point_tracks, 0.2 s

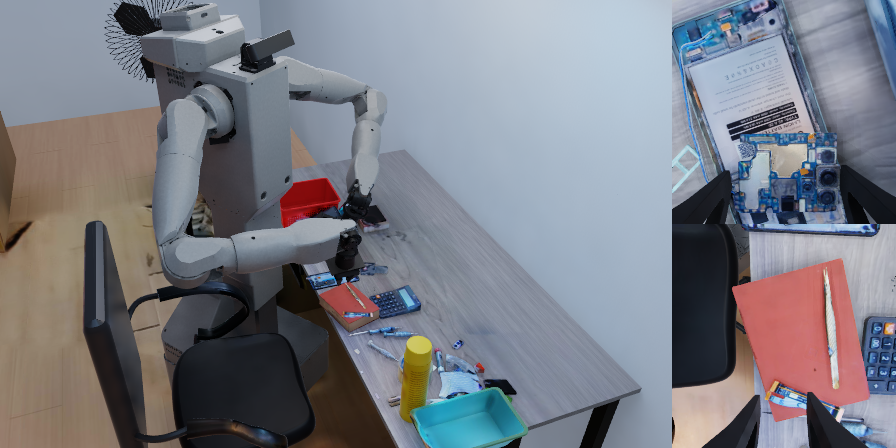R 20 167 1821, -6 66 75, 94 -22 26, 28. L 1 78 2163, -38 78 51, 2 -54 84, 65. Camera 1309, 0 -83 -56
0: (345.7, 255.3, 1.731)
1: (335.2, 282.3, 1.815)
2: (350.4, 278.4, 1.827)
10: (349.5, 219.7, 2.102)
11: (336.5, 239.4, 2.198)
12: (336.1, 253.3, 2.127)

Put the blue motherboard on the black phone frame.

0: (323.1, 271.2, 1.688)
1: (311.4, 295.5, 1.778)
2: (333.5, 292.7, 1.786)
10: (349.7, 220.0, 2.101)
11: (336.8, 240.5, 2.194)
12: (336.5, 252.5, 2.133)
